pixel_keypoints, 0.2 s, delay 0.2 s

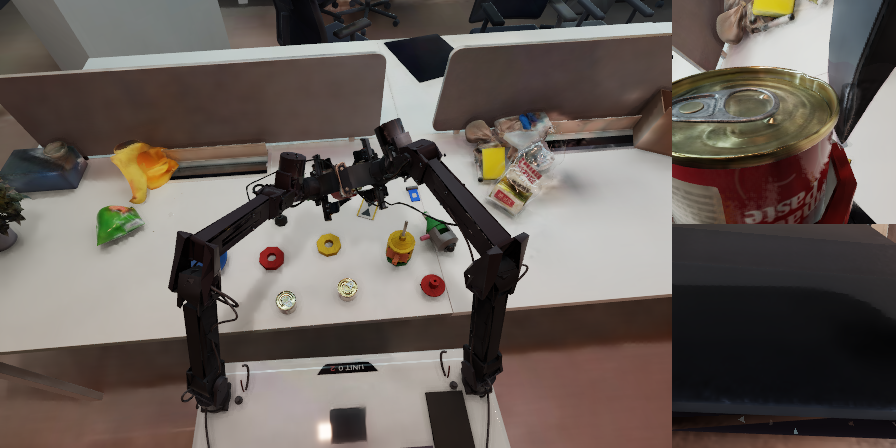R 51 -109 887, -51 12 85, -25 -97 -2, 54. L 25 -102 940, 79 -13 59, 18 98 -2, 68. Camera 913, -2 -57 -82

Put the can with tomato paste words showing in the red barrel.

R548420511521447509517429510 L472448500511456501507431499
